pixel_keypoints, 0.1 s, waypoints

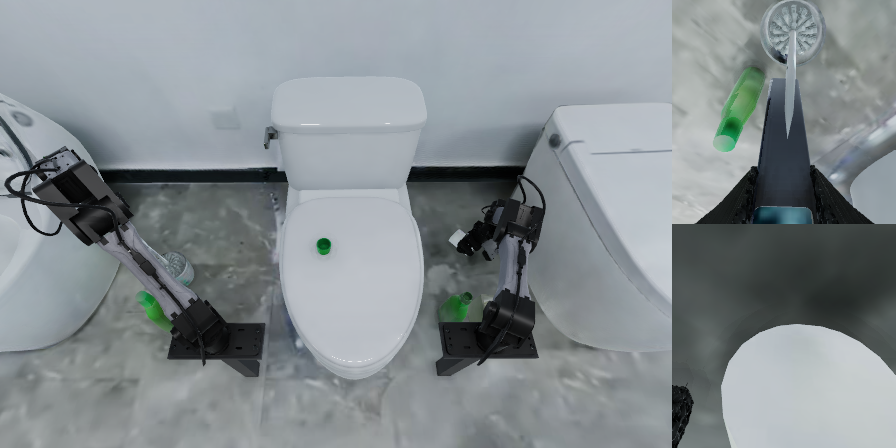R 505 71 1364, -20 33 92, -70 62 -37, 93. L -586 13 975, 8 58 81, 73 -59 35, 26. Camera 1228, 0 -52 -85

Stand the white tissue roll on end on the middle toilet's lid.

R645514500636515502619544497 L265463501295502496288507505
